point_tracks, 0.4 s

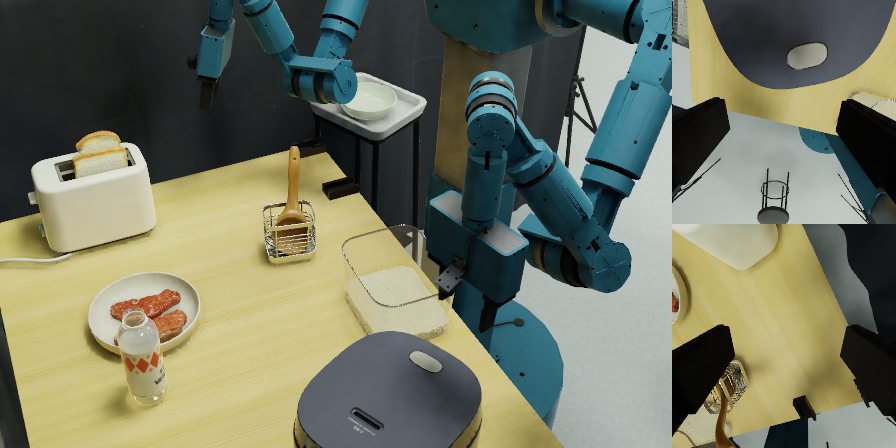R -266 -267 1814, -19 85 49, 7 -48 87, 72. L 184 115 1218, 0 77 64, -62 -50 60, 72. Base. Head 0 36. Camera 1170, 0 -78 -62
0: (216.5, 42.4, 1.756)
1: (204.9, 104.8, 1.774)
2: (213.6, 89.3, 1.855)
10: (475.2, 241.3, 1.141)
11: (443.3, 288.2, 1.245)
12: (490.0, 324.4, 1.190)
base: (0.000, 0.000, 0.000)
head: (0.000, 0.620)

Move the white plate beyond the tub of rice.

0: (216.6, 42.4, 1.756)
1: (205.0, 104.9, 1.774)
2: (213.7, 89.3, 1.855)
10: (475.0, 241.1, 1.141)
11: (443.3, 288.0, 1.245)
12: (489.9, 324.2, 1.190)
base: (0.016, -0.006, 0.012)
